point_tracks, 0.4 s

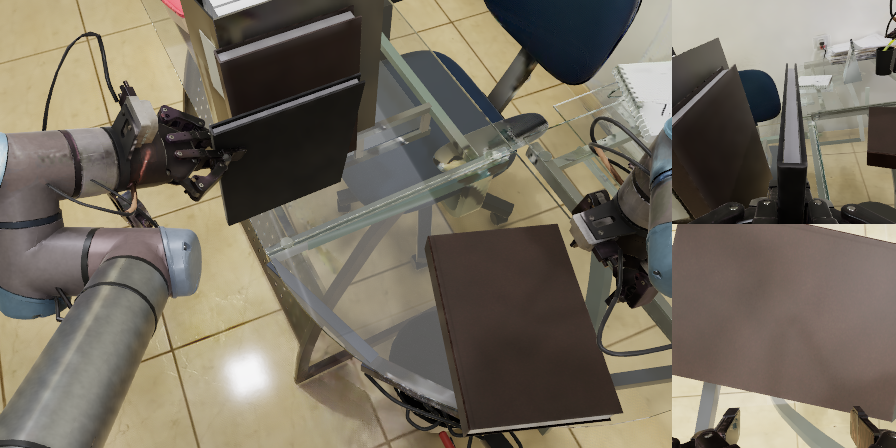R 363 67 829, 0 52 86, -30 -81 49, 87. L -140 -102 793, 72 -17 67, 46 85 -27, 18. Camera 871, -1 -52 -86
0: (631.5, 228.1, 0.726)
1: (615.8, 305.7, 0.802)
2: (575.9, 240.3, 0.855)
10: (148.1, 156.2, 0.712)
11: (237.6, 159.0, 0.788)
12: (226.1, 136.3, 0.798)

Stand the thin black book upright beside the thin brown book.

0: (631.4, 228.2, 0.726)
1: (615.7, 305.9, 0.802)
2: (575.7, 240.3, 0.856)
10: (138.6, 132.5, 0.728)
11: (226.6, 136.6, 0.803)
12: (220.8, 125.8, 0.811)
